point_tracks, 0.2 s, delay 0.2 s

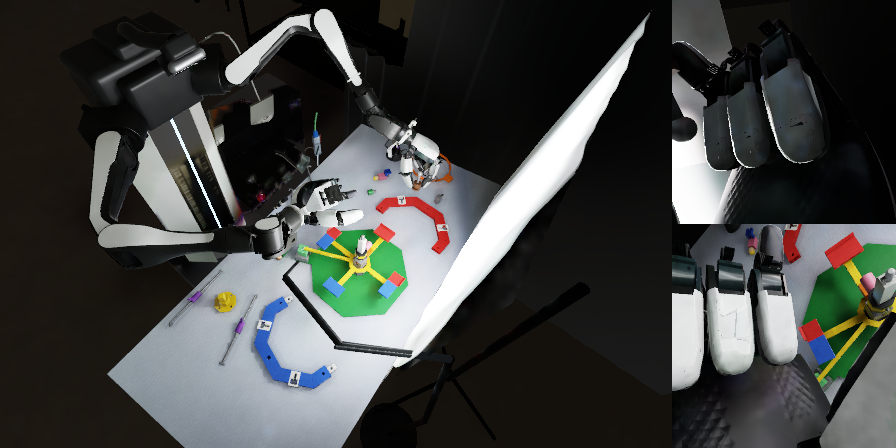R 44 -55 875, 94 26 23, 6 53 -84, 90, tips 35 125 70, 36 9 77, 23 74 8, 39 72 -5, 53 72 -17. L 253 -124 1121, -4 100 -6, 100 4 2, 22, tips 31 -96 71, 31 -48 73, 20 -74 9, 32 -73 -5, 47 -73 -20. Camera 1024, 0 -54 -84
0: (307.1, 187.4, 0.848)
1: (352.1, 191.1, 0.922)
2: (356.6, 212.7, 0.829)
3: (0.035, 0.125, 0.070)
4: (0.036, 0.009, 0.077)
5: (0.023, 0.074, 0.008)
6: (0.039, 0.072, -0.005)
7: (0.053, 0.072, -0.017)
10: (417.8, 146.4, 1.129)
11: (423.6, 184.5, 1.121)
12: (410.3, 184.0, 1.121)
13: (0.031, -0.096, 0.071)
14: (0.031, -0.048, 0.073)
15: (0.020, -0.074, 0.009)
16: (0.032, -0.073, -0.005)
17: (0.047, -0.073, -0.020)

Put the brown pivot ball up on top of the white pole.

0: (307.3, 187.5, 0.847)
1: (352.4, 190.7, 0.922)
2: (356.9, 213.5, 0.825)
4: (0.036, 0.010, 0.077)
10: (423.7, 149.8, 1.089)
11: (419.5, 188.4, 1.074)
12: (412.9, 187.0, 1.075)
